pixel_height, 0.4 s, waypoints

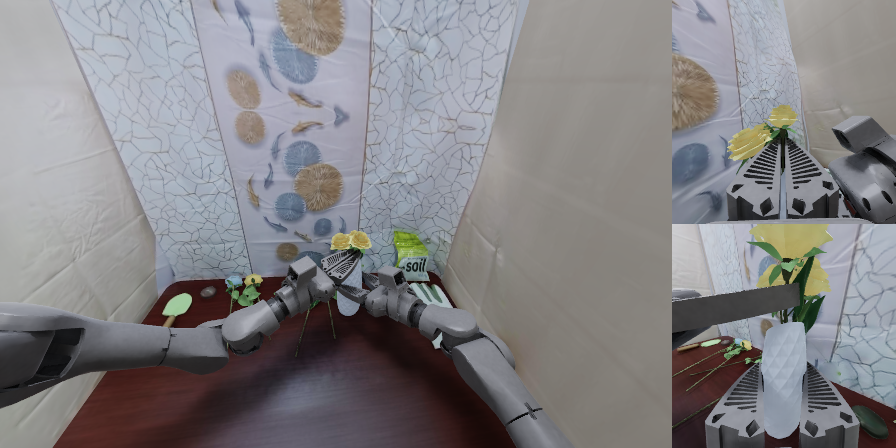R 35 528 569, -63 25 74, 76 0 65, 74. L 55 413 550, 76 -13 64, 65 16 -74, 4. Base. Camera 647, 0 50 87, 100 1 0

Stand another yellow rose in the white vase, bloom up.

R348280119500500500495 L356256225499500500514 B500500500
